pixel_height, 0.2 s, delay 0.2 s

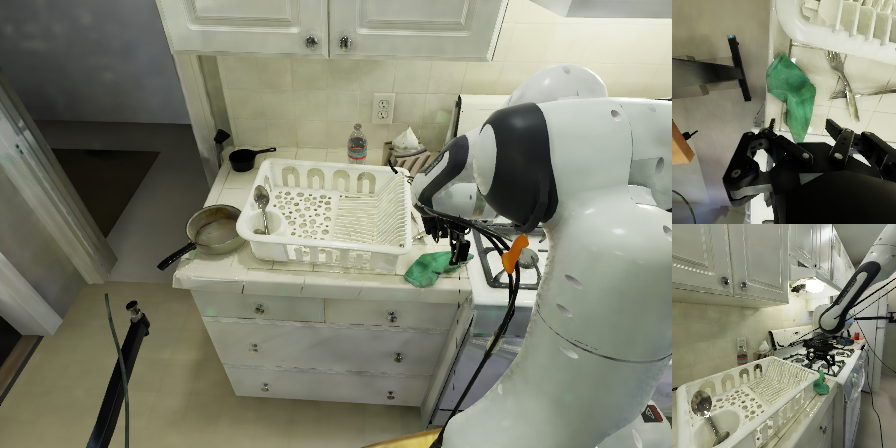R 290 768 666, 1 100 0, -7 0 100, 89. Camera 837, 0 71 71, 100 0 0

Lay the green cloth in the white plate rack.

R442264015500507501500
